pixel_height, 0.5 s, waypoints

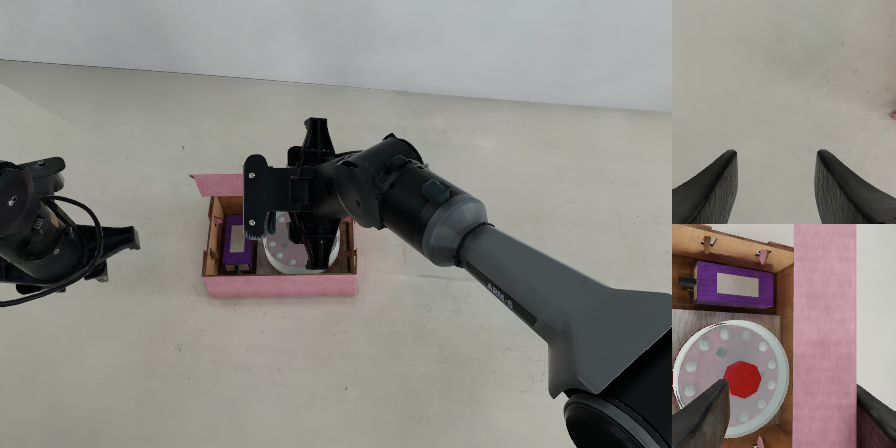R -49 554 367, -38 81 45, 0 -48 88, 57. L -292 569 272, -5 99 14, 96 1 27, 39. Camera 713, 0 86 51, 100 0 0

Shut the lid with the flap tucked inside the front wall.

R293241122488500500493 L080274145501501500501
